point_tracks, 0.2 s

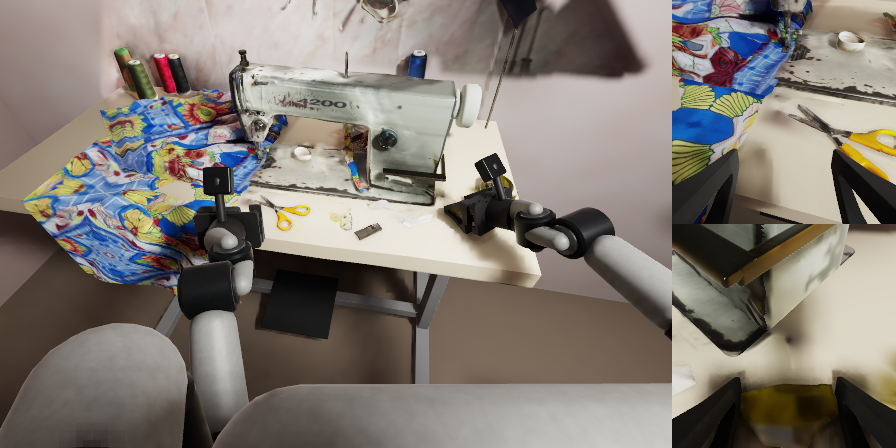R 264 -41 712, -45 -20 87, 85 -39 36, 58. L -182 -26 626, -5 -43 90, 100 -4 4, 58. Base. Camera 494, 0 -70 -72
0: (509.6, 214.3, 0.607)
1: (445.5, 211.6, 0.698)
2: (471.7, 198.3, 0.726)
10: (223.4, 240.8, 0.518)
11: (260.3, 209.5, 0.628)
12: (218.5, 211.3, 0.625)
base: (0.000, 0.000, 0.000)

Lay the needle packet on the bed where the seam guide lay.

0: (514.7, 214.3, 0.599)
1: (450.1, 211.9, 0.691)
2: (474.6, 199.6, 0.718)
10: (223.5, 240.7, 0.518)
11: (260.6, 209.5, 0.628)
12: (218.3, 211.2, 0.625)
base: (0.000, 0.000, 0.001)
